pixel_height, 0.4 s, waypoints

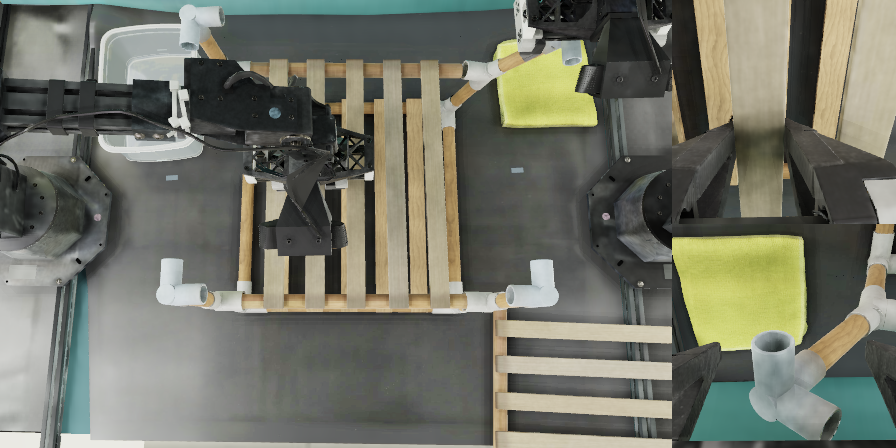R 263 584 327, 2 100 1, -100 2 0, 78. L -41 660 196, 2 100 2, -100 2 -1, 21. Camera 811, -2 98 20, 100 2 0

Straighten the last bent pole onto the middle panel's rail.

R532032228498501501500 L315177151500500500479
